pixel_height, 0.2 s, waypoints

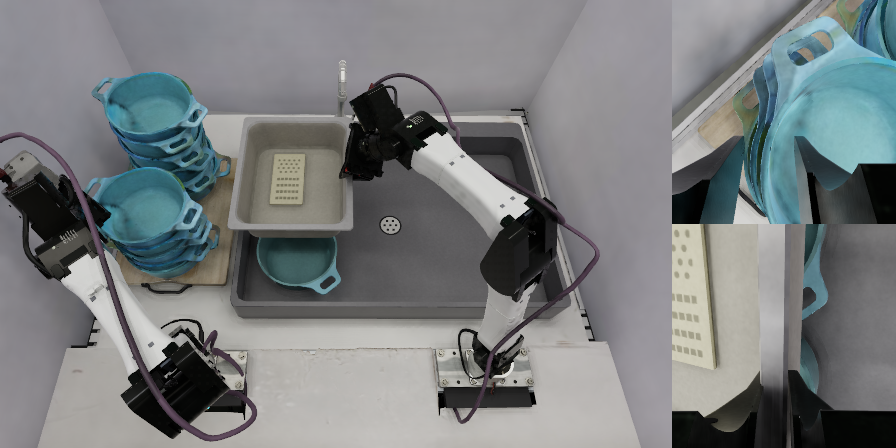R 33 744 550, -36 81 47, 92 40 1, 13. L -461 698 416, -49 55 68, 70 -21 68, 33. Camera 975, 1 87 50, 100 -2 0

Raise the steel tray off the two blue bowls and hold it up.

R348175232500501500487 L087214280500500501514
